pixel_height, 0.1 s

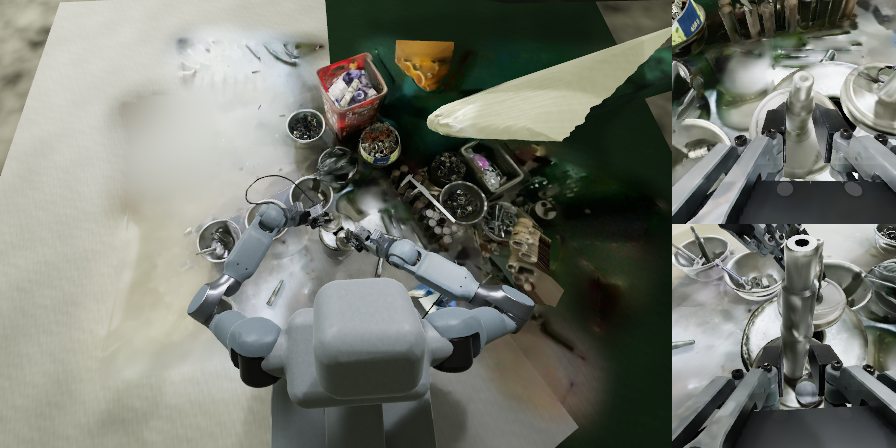R 43 1208 388, -63 65 44, 58 2 81, 21. L -20 1218 470, 72 64 25, 32 1 -95, 21. Camera 1481, 0 94 34, 100 0 0

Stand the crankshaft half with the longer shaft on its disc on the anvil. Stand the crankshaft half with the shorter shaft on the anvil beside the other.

R347234271501500499479 L331218259499499499479
